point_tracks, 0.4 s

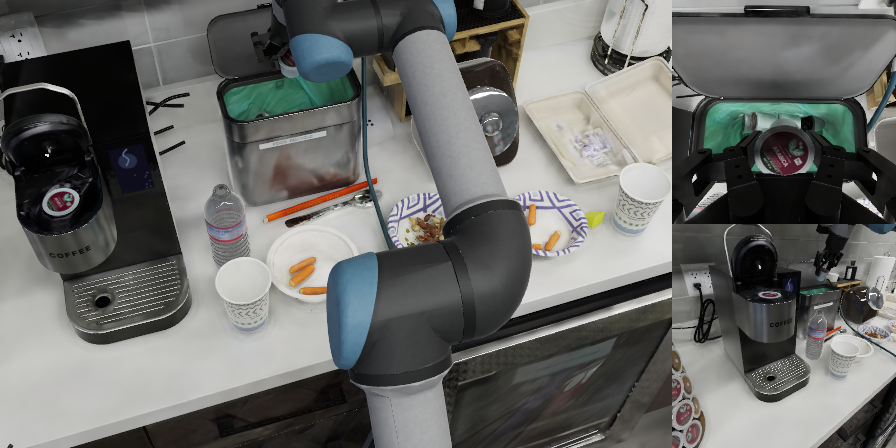R -72 -273 1334, -10 29 95, 96 -23 17, 43. Camera 1155, -1 -63 -78
0: (296.1, 19.2, 1.220)
1: (273.2, 61.7, 1.329)
2: (310.5, 54.1, 1.340)

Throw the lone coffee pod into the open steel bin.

0: (292.1, 64.3, 1.344)
1: (275.5, 111.2, 1.445)
2: (309.0, 104.2, 1.455)
